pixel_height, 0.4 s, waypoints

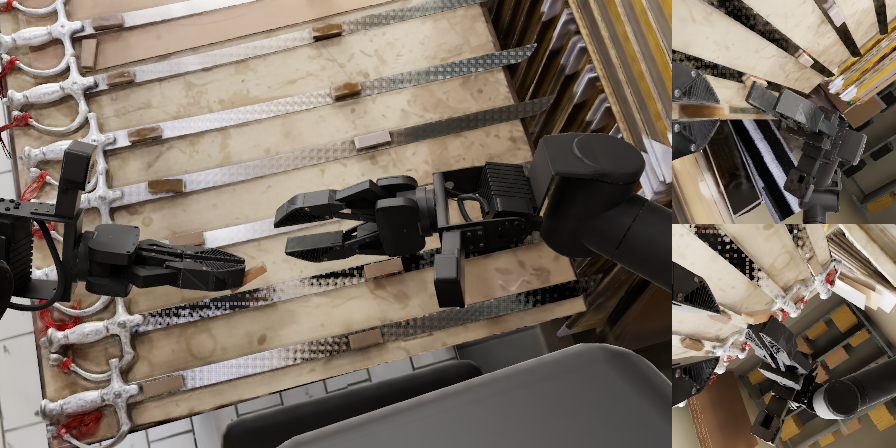R -57 698 172, -97 24 -9, -24 -80 55, 40. L -118 703 123, 96 26 -6, 17 -79 -59, 15. Camera 802, 0 97 25, 100 0 0

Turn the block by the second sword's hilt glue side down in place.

R324230122527490515501 L262250121471483485485
